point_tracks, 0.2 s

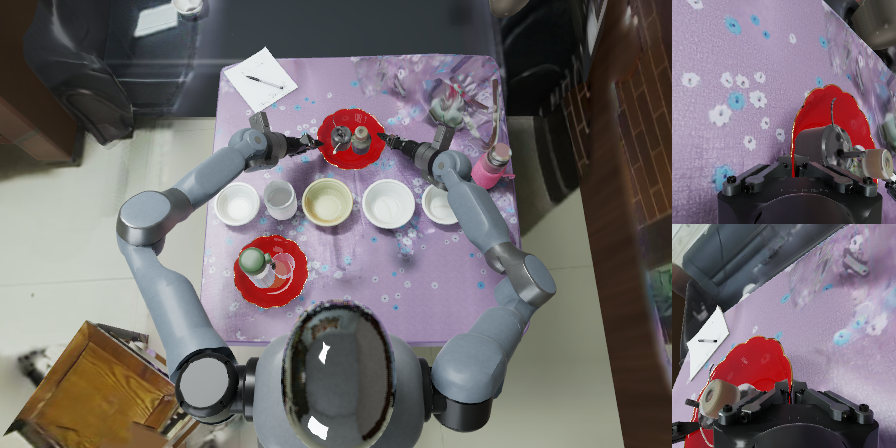R 131 -268 1439, -58 -43 70, 73 11 67, 4. L -43 -237 1427, 60 -15 78, 73 -30 -62, 4. Camera 1330, 0 -31 -95
0: (407.0, 147.2, 1.355)
1: (377.1, 133.7, 1.431)
2: (382.6, 135.6, 1.447)
10: (294.3, 145.4, 1.333)
11: (324.3, 142.7, 1.420)
12: (318.5, 146.0, 1.435)

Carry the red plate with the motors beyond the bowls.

0: (406.2, 148.5, 1.364)
1: (377.0, 135.2, 1.441)
2: (381.4, 136.8, 1.454)
10: (294.4, 146.3, 1.342)
11: (323.5, 143.7, 1.430)
12: (318.8, 146.4, 1.443)
